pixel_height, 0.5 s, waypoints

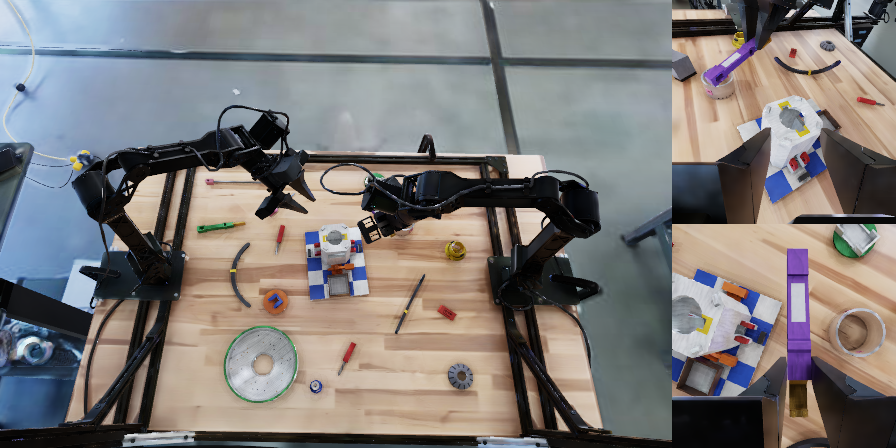R 128 871 408, -20 95 25, 88 7 47, 16. L -62 835 441, 74 54 -41, -41 -13 -90, 35. Camera 1024, 1 91 42, 100 -1 0

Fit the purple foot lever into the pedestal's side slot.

R376224171497471502484 L307204189500500500499
